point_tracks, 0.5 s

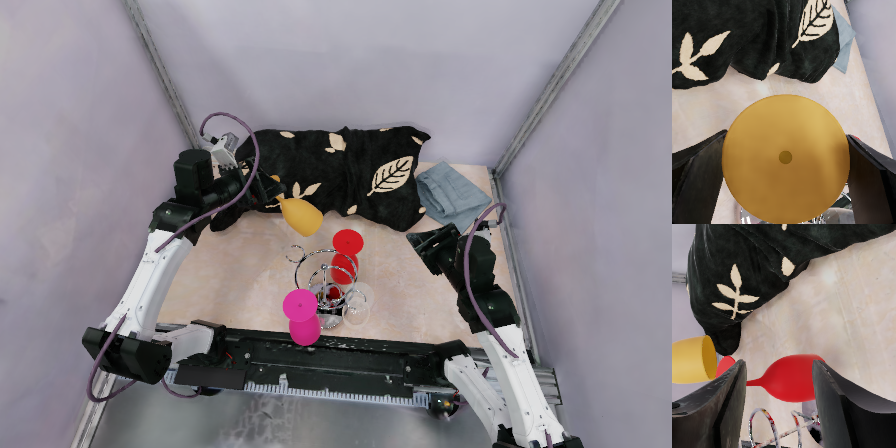R 198 43 829, -21 -53 82, 56 62 55, 46. L -159 -88 822, 62 -42 66, 73 1 -68, 76. Camera 1000, 1 -54 -84
0: (440.3, 274.1, 0.731)
1: (411.8, 233.5, 0.811)
2: (423.4, 249.6, 0.847)
10: (228.5, 206.5, 0.742)
11: (282.3, 185.8, 0.789)
12: (258.1, 188.5, 0.855)

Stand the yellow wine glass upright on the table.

0: (443.9, 277.8, 0.667)
1: (408.5, 228.8, 0.723)
2: (413.1, 245.4, 0.771)
10: (232.7, 205.5, 0.721)
11: (286.2, 178.1, 0.736)
12: (278.0, 189.9, 0.810)
